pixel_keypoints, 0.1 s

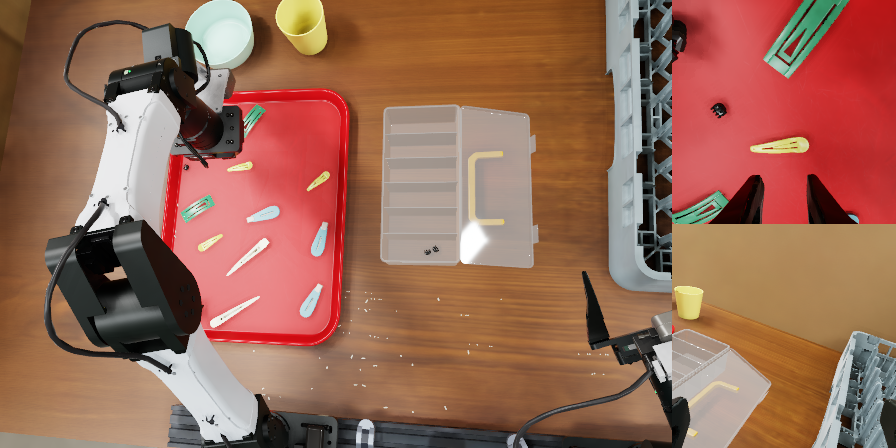R 320 47 617, -28 -92 26, 88 -36 -32, 94. L -167 -118 881, 18 13 98, 98 -4 -17, 23. Camera 869, -18 -19 -96

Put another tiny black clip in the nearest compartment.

R843729500 L349344514397380512368381513
